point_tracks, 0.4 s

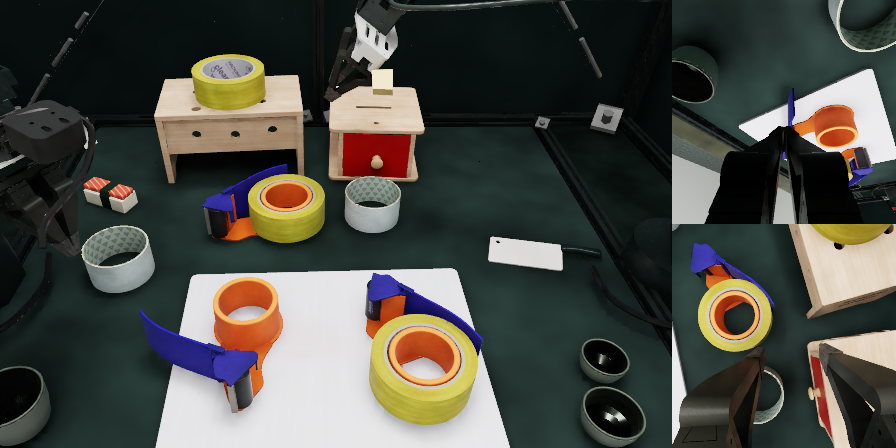R -1 -192 743, -59 58 56, 11 -64 76, 44. L -270 18 548, 37 84 40, 50 -54 68, 0. Camera 510, 2 -77 -63
0: (392.4, 12.7, 0.676)
1: (332.6, 93.4, 0.719)
2: (337.7, 73.0, 0.768)
10: (-6.8, 134.0, 0.500)
11: (75.3, 236.7, 0.554)
12: (58.7, 247.9, 0.541)

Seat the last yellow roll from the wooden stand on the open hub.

0: (365.6, -8.4, 0.688)
1: (305.4, 67.3, 0.740)
2: (318.2, 49.1, 0.787)
10: (-6.9, 134.1, 0.500)
11: (75.2, 236.8, 0.554)
12: (58.6, 248.1, 0.541)
